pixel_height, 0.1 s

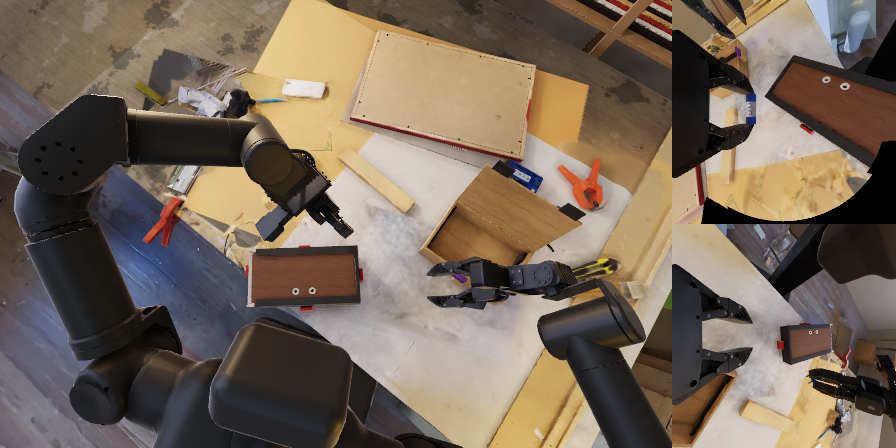R 225 808 106, -62 78 3, 5 0 100, 47. L 21 822 251, 39 92 -6, -53 27 81, 59. Camera 957, 1 96 29, 100 -1 0

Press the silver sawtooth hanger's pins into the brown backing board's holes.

R433284149500500500499 L336230137488490510459
